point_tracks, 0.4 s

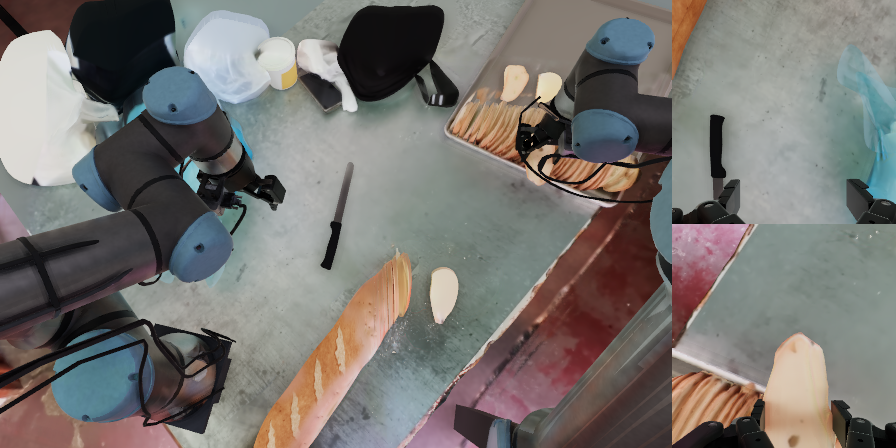R 435 -143 821, 11 36 93, -98 -13 17, 57. L -161 -43 750, 10 37 92, -97 -17 18, 87. Camera 871, -11 -37 -92
0: (563.8, 123.5, 0.710)
1: (558.6, 159.3, 0.814)
2: (520.2, 155.5, 0.827)
10: (232.0, 171.6, 0.639)
11: (228.7, 197.7, 0.759)
12: (279.6, 206.3, 0.740)

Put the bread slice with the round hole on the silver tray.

0: (609.4, 61.8, 0.751)
1: (598.7, 104.6, 0.854)
2: (561.7, 99.9, 0.869)
10: (232.1, 171.6, 0.639)
11: (228.6, 197.7, 0.759)
12: (279.7, 206.3, 0.740)
